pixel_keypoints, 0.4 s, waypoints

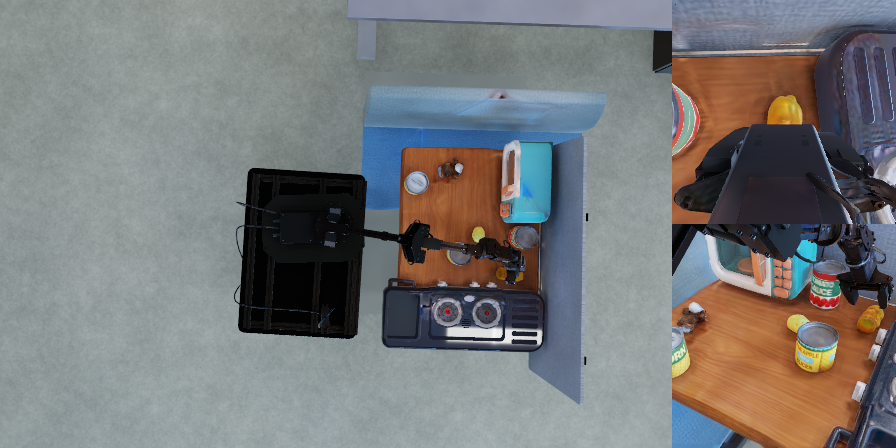R 508 133 1972, 34 31 89, -14 95 -28, 49. Camera 2020, 2 0 -100

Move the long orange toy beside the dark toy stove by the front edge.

R672558522676557522674590522
